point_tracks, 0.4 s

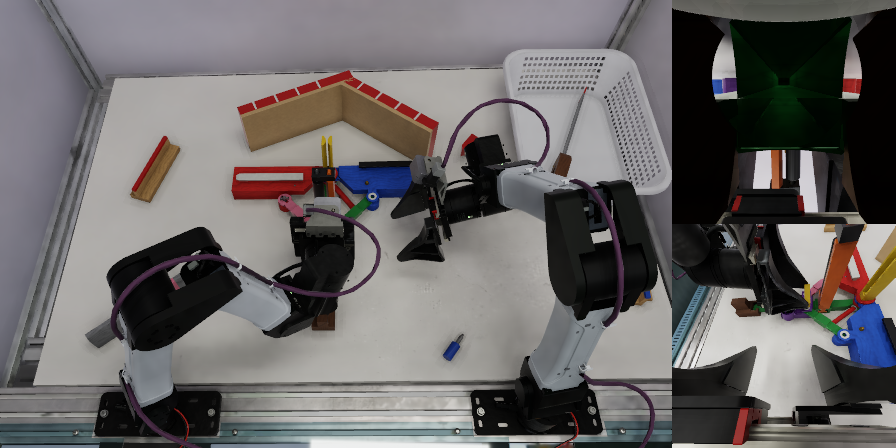R 110 16 969, -94 24 23, -5 -78 62, 88. L -19 1 1004, 3 -77 64, -100 -1 4, 53. Camera 929, -3 -50 -87
0: (466.6, 216.8, 0.942)
1: (402.4, 258.7, 0.935)
2: (394.9, 209.7, 1.002)
10: (322.6, 279.1, 0.927)
11: (305.4, 224.2, 1.005)
12: (345.6, 224.5, 1.003)

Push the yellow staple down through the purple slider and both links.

0: (466.5, 216.7, 0.942)
1: (402.3, 258.6, 0.936)
2: (394.9, 209.8, 1.002)
10: (322.6, 281.5, 0.934)
11: (317.1, 227.4, 1.013)
12: (335.1, 227.8, 1.012)
